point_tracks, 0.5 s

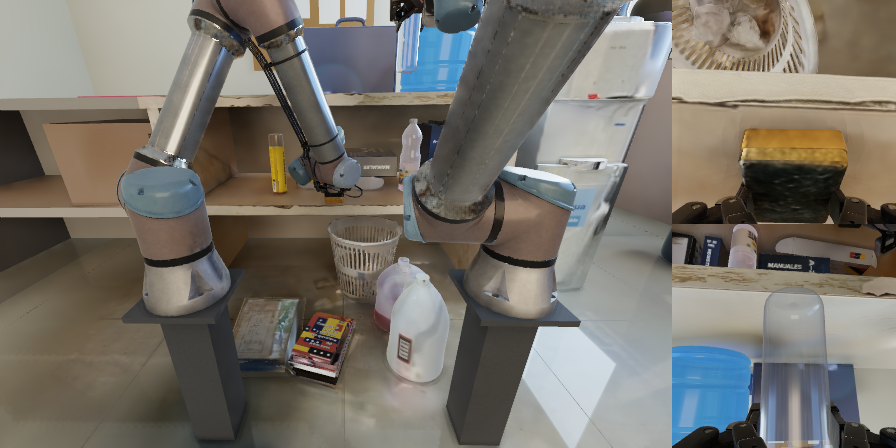R 185 -503 721, -6 -8 100, -100 3 -6, 53. L -8 -115 1093, 2 46 89, -100 3 1, 60. Camera 333, -1 -92 -38
0: (427.0, -9.8, 0.602)
1: (423.1, 25.5, 0.724)
2: (394.6, 25.2, 0.719)
10: (333.0, 174.8, 0.986)
11: (323.5, 194.2, 1.093)
12: (344.2, 193.6, 1.093)

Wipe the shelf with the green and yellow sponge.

0: (427.0, -9.8, 0.602)
1: (415.5, 25.4, 0.722)
2: (402.4, 25.3, 0.720)
10: (321.0, 176.1, 0.988)
11: (316.3, 195.3, 1.093)
12: (326.5, 194.9, 1.095)
